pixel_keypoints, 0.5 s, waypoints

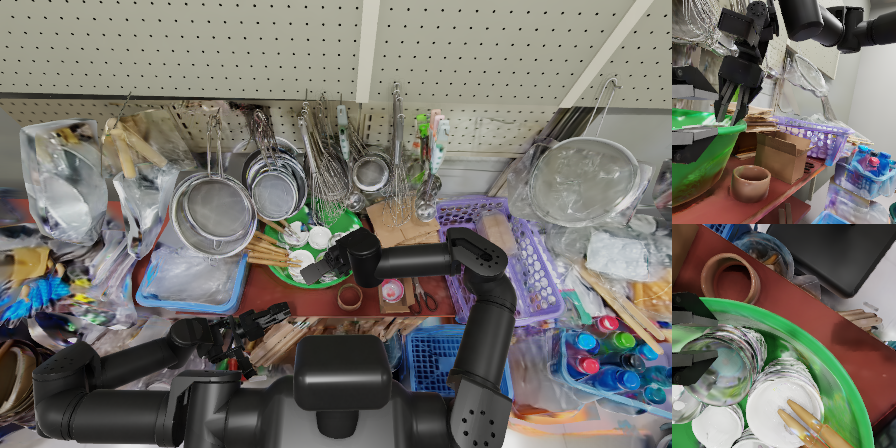R -1 143 1079, -13 38 92, -54 -80 26, 23. L -150 249 987, 89 -38 26, 4 63 78, 27. Camera 1172, 1 -49 -87

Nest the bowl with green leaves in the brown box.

R504553511500574512497566507 L409657500450632497447624504
